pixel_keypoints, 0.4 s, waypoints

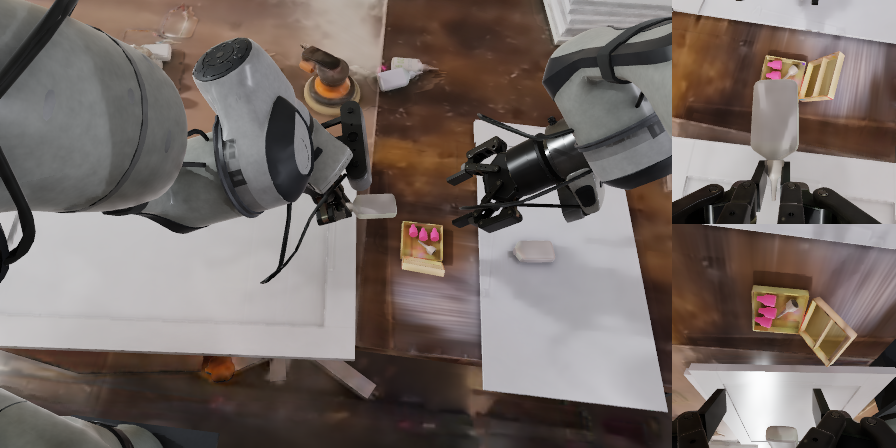R 191 -35 843, -68 35 65, 2 89 -46, 74. L 11 -26 828, 37 42 83, 7 88 -48, 16. Camera 865, 4 -47 -88

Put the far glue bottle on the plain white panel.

R685421500614429502621508499 L527418523558480520557463510
